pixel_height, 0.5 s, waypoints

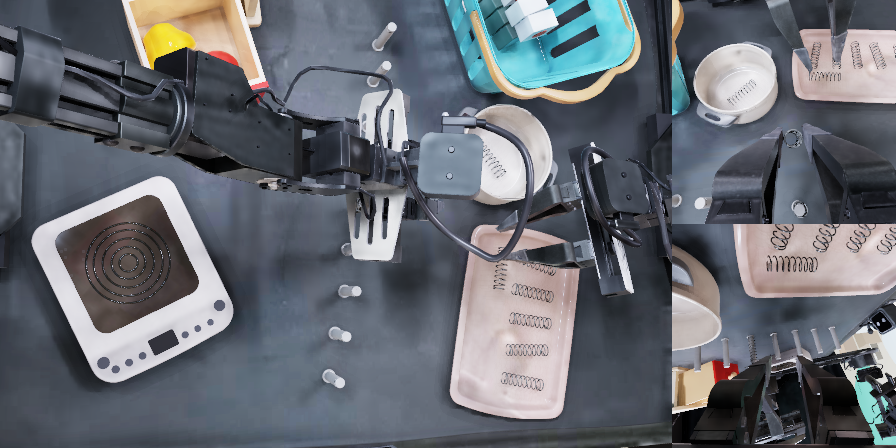R 331 615 52, -73 67 -17, 5 -20 -98, 24. L 236 591 97, 81 58 -2, -5 4 -100, 13. Camera 715, 22 97 10, 98 -22 0

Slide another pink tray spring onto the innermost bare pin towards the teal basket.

R549327089488496462501 L413139142495486528487
